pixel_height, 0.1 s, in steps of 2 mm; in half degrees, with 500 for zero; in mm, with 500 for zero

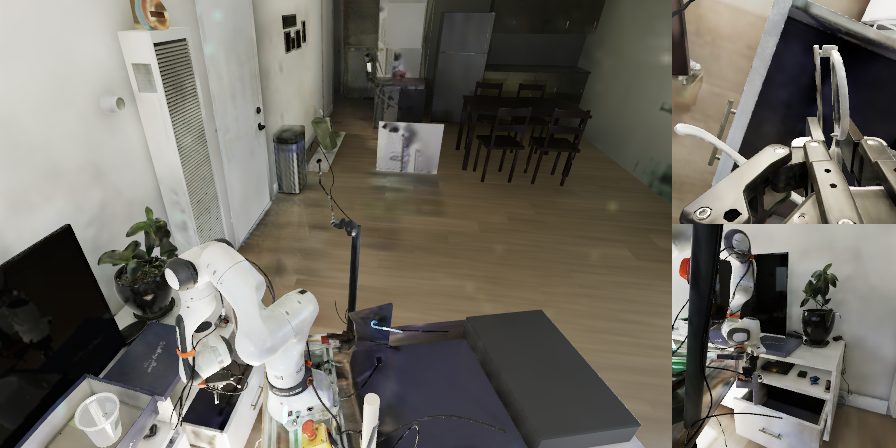R -484 1347 927, -1 100 -4, -99 -2 -17, 17. Camera 1743, 0 52 85, 100 0 0

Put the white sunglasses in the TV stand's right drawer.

R213398152503501505484
